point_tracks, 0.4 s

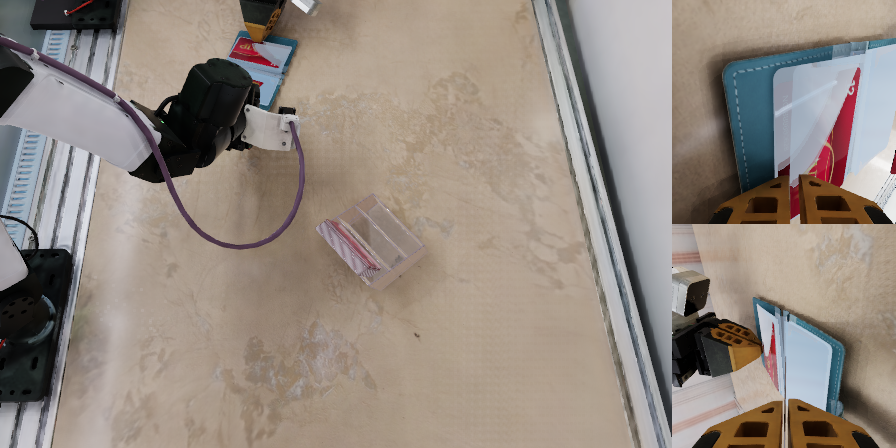R -127 -190 867, 23 -50 83, -19 82 55, 0. L -129 -314 974, -19 91 37, -20 34 -92, 0. Camera 753, 1 -44 -90
0: (217.2, 124.8, 0.767)
1: (250.4, 88.8, 0.861)
2: (248.8, 101.5, 0.872)
10: (268.5, -43.6, 0.930)
11: (256.1, 34.7, 0.965)
12: (259.9, 34.3, 0.983)

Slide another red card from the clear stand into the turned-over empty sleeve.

0: (227.8, 117.7, 0.788)
1: (262.8, 78.5, 0.876)
2: (261.7, 90.7, 0.888)
